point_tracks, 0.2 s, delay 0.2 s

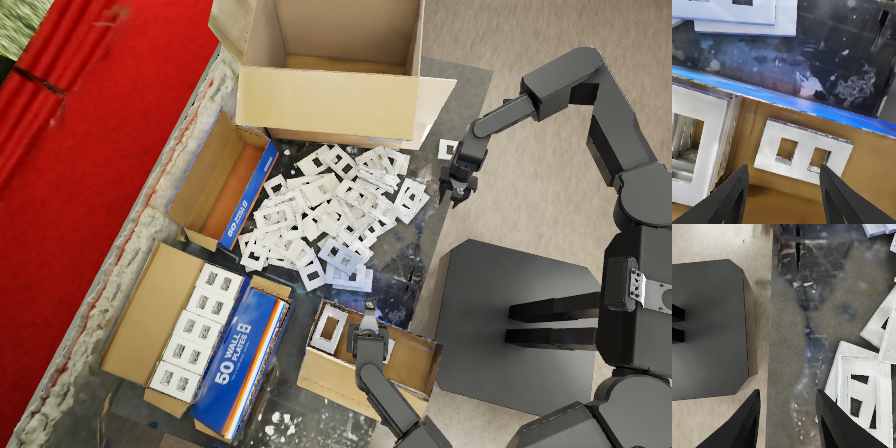R 317 -61 1181, -18 73 66, -94 -32 10, 36. L 80 287 1103, 3 2 100, 100 8 -3, 49. Camera 1263, -1 -26 -97
0: (463.6, 168.0, 1.103)
1: (457.1, 205.8, 1.178)
2: (437.9, 199.5, 1.184)
10: (368.4, 344.5, 0.983)
11: (379.2, 333.2, 1.102)
12: (353.3, 331.0, 1.104)

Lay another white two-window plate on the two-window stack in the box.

0: (463.5, 168.1, 1.103)
1: (456.9, 205.8, 1.179)
2: (438.0, 199.6, 1.184)
10: (366.5, 317.9, 0.997)
11: (377.4, 306.9, 1.117)
12: (347.4, 312.4, 1.115)
